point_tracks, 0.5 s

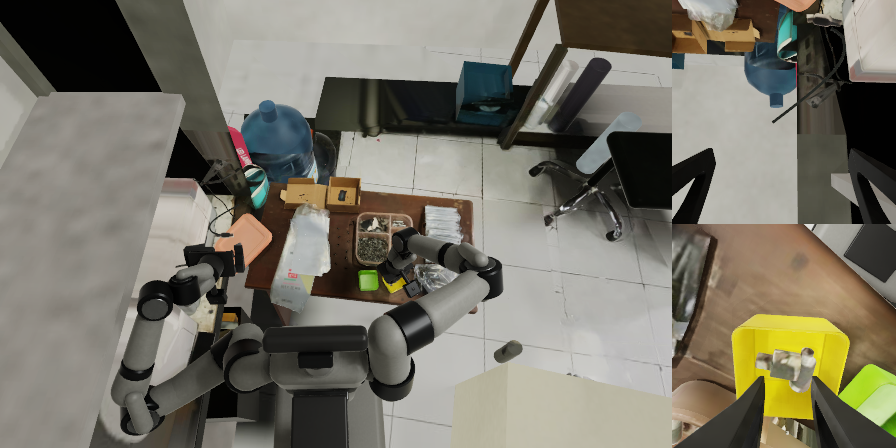R 190 177 1314, 5 49 87, -86 47 -21, 30. L -289 59 995, -1 -40 92, -100 2 0, 89. Camera 1281, 0 -47 -88
0: (396.0, 262.5, 1.210)
1: (399.3, 273.4, 1.320)
2: (386.9, 280.8, 1.309)
10: (208.0, 271.8, 0.885)
11: (199.9, 247.8, 0.995)
12: (243.3, 247.0, 0.995)

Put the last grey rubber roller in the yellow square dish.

0: (397.9, 258.8, 1.183)
1: (399.5, 271.2, 1.291)
2: (390.2, 276.8, 1.284)
